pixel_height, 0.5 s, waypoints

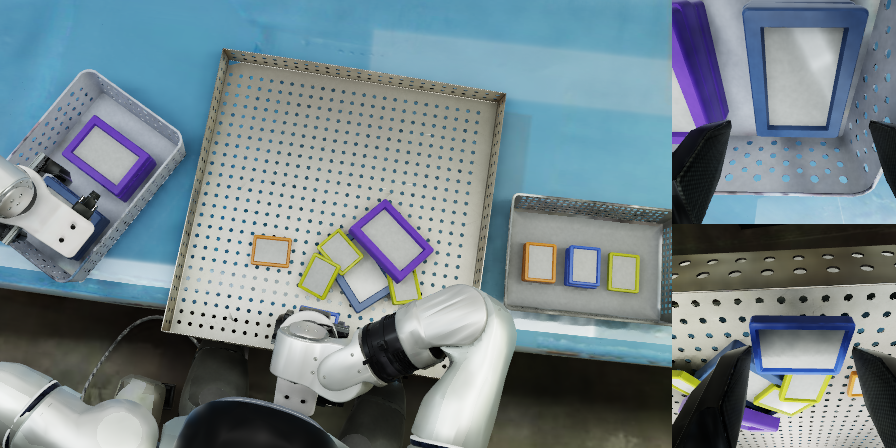R -25 916 48, 6 97 23, -98 1 22, 57. L -372 885 192, -11 99 9, -60 0 -80, 78. Camera 966, 0 98 19, 100 0 0

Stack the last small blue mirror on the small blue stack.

R419265073494566500481 L045209081500500500501
